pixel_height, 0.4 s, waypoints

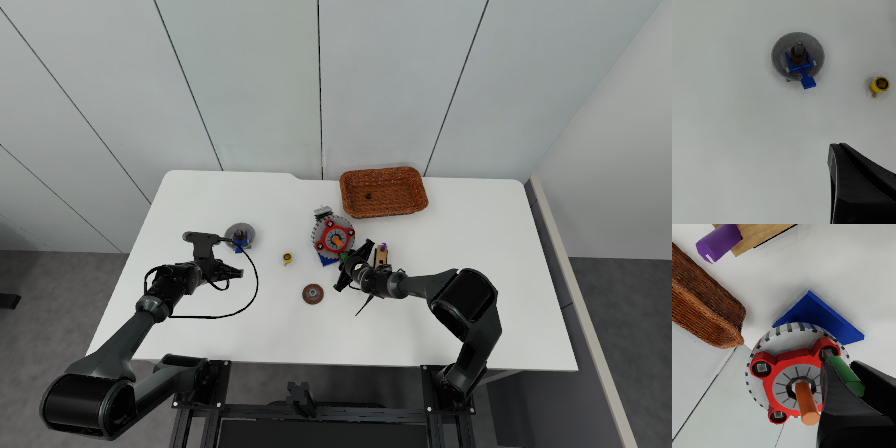R 45 913 445, -27 71 65, -57 43 -70, 18. L -293 841 381, 5 86 50, 100 1 -10, 0. Camera 1014, 1 85 52, 100 -2 0

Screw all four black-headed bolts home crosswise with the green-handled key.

R347258101501501500482 L220267173500500500500
